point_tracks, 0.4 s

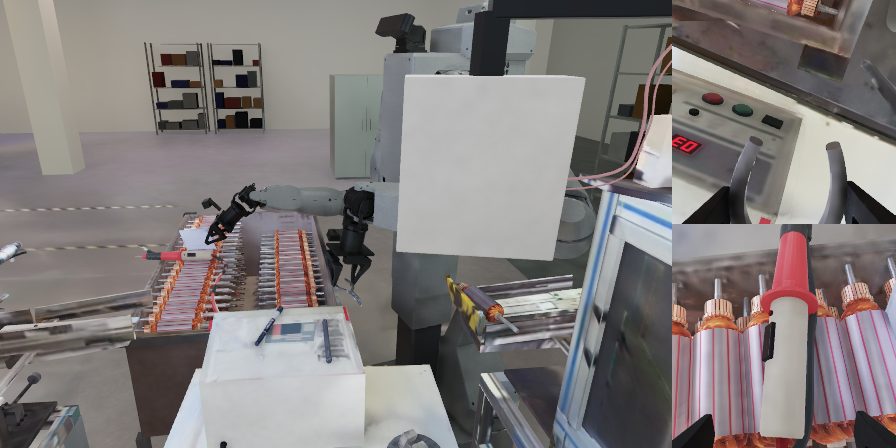R -438 47 1570, -72 66 21, -2 -33 94, 67. L 19 143 1123, -18 93 32, 90 2 43, 52. Camera 747, 0 -94 -34
0: (233.6, 214.7, 1.545)
1: (207.3, 242.1, 1.529)
2: (213.3, 233.2, 1.611)
10: (352.7, 236.9, 1.084)
11: (356.4, 280.8, 1.138)
12: (330.5, 281.7, 1.107)

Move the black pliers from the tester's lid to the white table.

0: (233.6, 214.7, 1.545)
1: (207.3, 242.2, 1.529)
2: (213.3, 233.2, 1.612)
10: (372.3, 246.6, 1.096)
11: (373.1, 290.3, 1.140)
12: (361.6, 291.2, 1.130)
